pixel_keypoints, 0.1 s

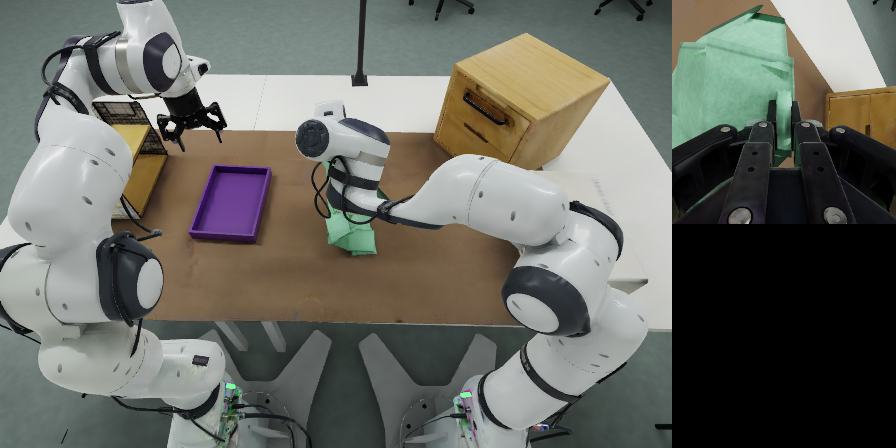R 36 -225 994, 23 -21 95, 61 -73 -31, 12. L -338 -198 916, 4 59 81, 95 -27 15, 89. Camera 1008, -1 -56 -83

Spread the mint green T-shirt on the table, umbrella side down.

R505340474513336470518327470
